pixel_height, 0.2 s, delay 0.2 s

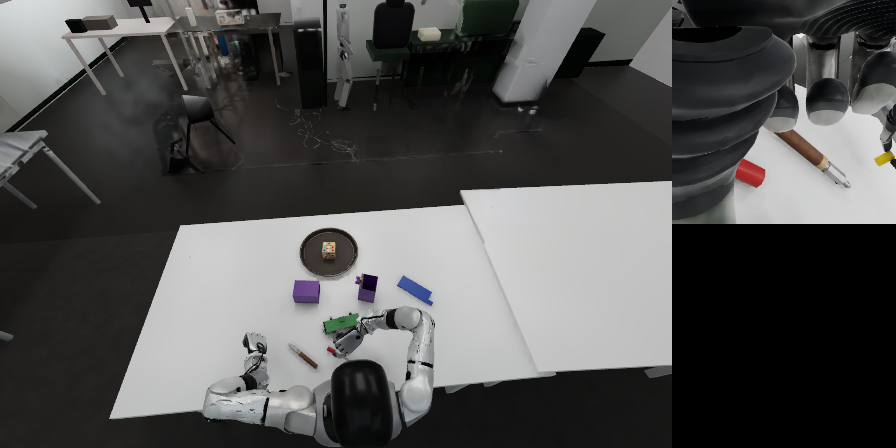R -6 1018 295, -49 81 32, 54 0 84, 62, tips -12 -65 134, -12 -142 130, 4 -79 86, 19 -84 84, 33 -87 74. L -310 1018 277, -50 86 0, 0 0 100, 13, tips -10 83 132, -12 109 132, -1 79 85, 14 83 83, 28 83 77. Camera 1062, -1 77 64, 100 2 0

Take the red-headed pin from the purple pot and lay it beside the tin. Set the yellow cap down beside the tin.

R350338058499525526504t500500500i500500500m500500500r500500500 L264347046499514501487t500500500i500500500
